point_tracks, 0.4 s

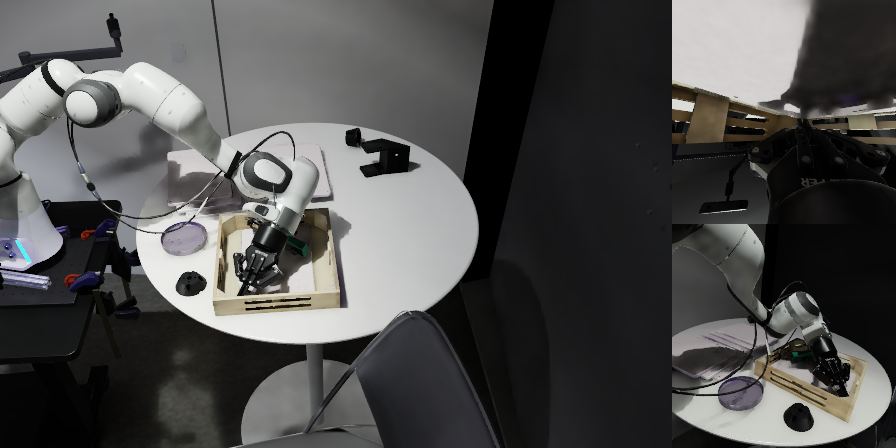R -209 160 1325, -41 89 -21, 87 32 -38, 7. Camera 1006, 0 -76 -65
0: (266.4, 247.2, 1.350)
1: (238.5, 292.7, 1.330)
2: (248.0, 297.0, 1.320)

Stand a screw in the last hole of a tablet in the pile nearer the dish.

0: (268.9, 232.0, 1.335)
1: (240.5, 277.7, 1.315)
2: (250.4, 281.9, 1.305)
